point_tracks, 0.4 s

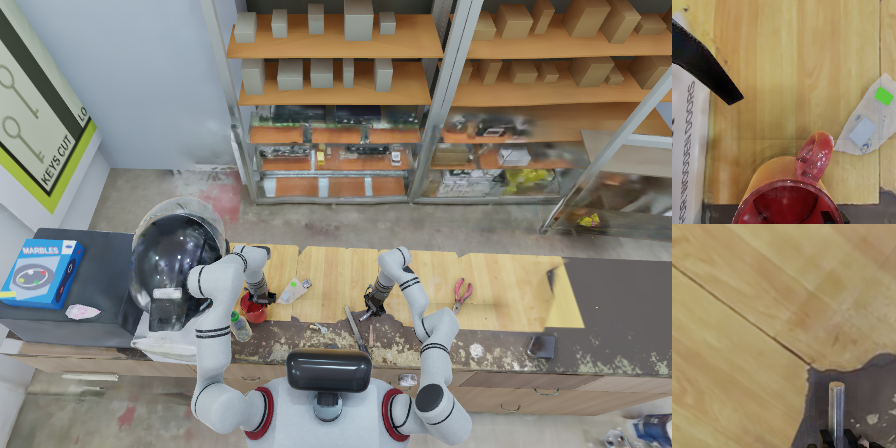R 121 304 1368, -15 63 76, 59 68 -44, 11. L -237 266 1314, -1 56 83, 100 2 0, 4. Camera 1342, 1 -55 -83
0: (379.2, 294.9, 1.277)
1: (368.2, 308.4, 1.375)
2: (373.9, 315.4, 1.362)
10: (259.1, 289.0, 1.214)
11: (268.2, 304.2, 1.314)
12: (260.9, 304.0, 1.314)

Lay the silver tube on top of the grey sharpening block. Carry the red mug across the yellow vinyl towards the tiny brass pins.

0: (379.0, 294.6, 1.275)
1: (369.0, 309.5, 1.371)
2: (372.6, 313.9, 1.362)
10: (258.4, 287.7, 1.207)
11: (267.0, 303.0, 1.307)
12: (261.0, 302.8, 1.307)
